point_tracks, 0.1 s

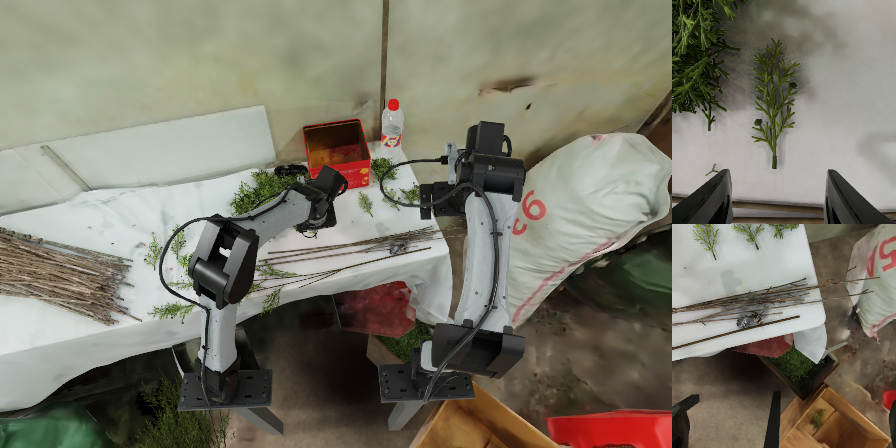R 232 -35 781, 0 13 99, 100 -3 0, 98. L -57 -9 1046, -5 14 99, 98 -18 7, 48. Camera 938, -3 -57 -82
0: (468.8, 194.7, 0.662)
1: (420.1, 207.6, 0.781)
2: (477.5, 205.9, 0.781)
10: (315.0, 213.5, 0.928)
11: (327.4, 218.5, 1.049)
12: (303.0, 222.9, 1.044)

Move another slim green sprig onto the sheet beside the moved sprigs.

10: (317.8, 216.2, 0.934)
11: (328.5, 220.2, 1.056)
12: (304.2, 224.7, 1.049)
